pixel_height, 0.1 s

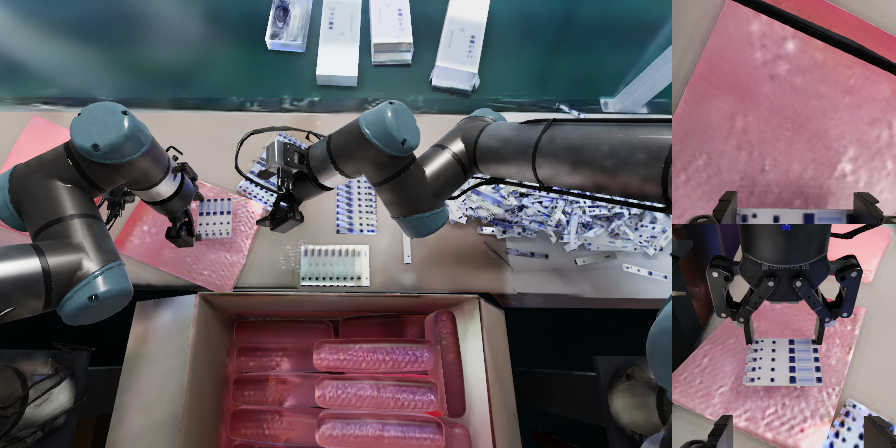R -142 652 272, -71 70 -4, -5 0 100, 88. L -276 704 256, 1 100 0, -6 0 100, 79. Camera 745, -1 94 33, 100 1 0

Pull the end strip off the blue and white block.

R235214062500500500500 L193222036500500500490
